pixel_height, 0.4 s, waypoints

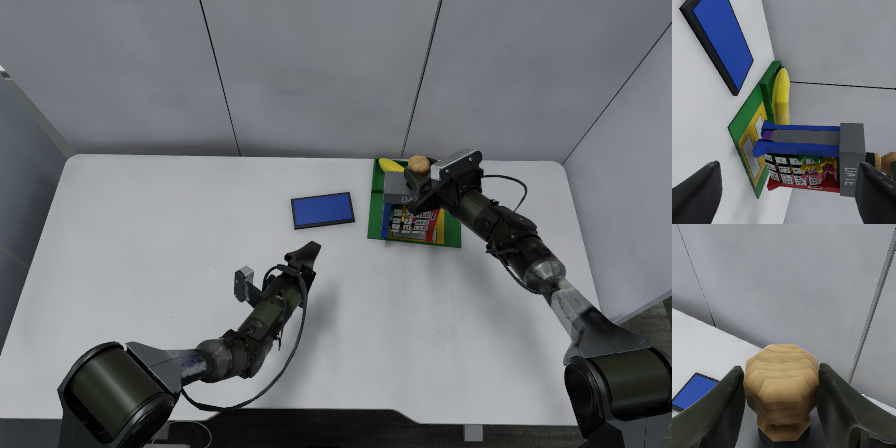R 162 715 482, -50 35 79, 84 1 53, 38. L -30 809 343, 46 31 83, 16 -95 27, 75. Camera 952, 2 89 46, 100 -2 0

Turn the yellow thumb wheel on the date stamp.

R437174238508499505462 L311261143500499499501
